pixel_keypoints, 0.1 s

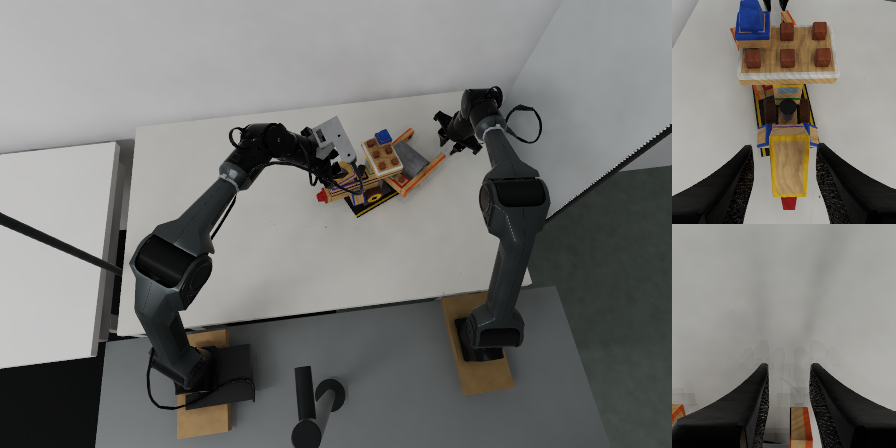R 308 -211 1012, -1 31 95, 68 70 -22, 33. L 2 -132 825, 57 7 82, 38 86 -34, 49. Camera 908, -2 -37 -93

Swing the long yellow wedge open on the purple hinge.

R627347500604374501620395499 L470398519511438514498397518
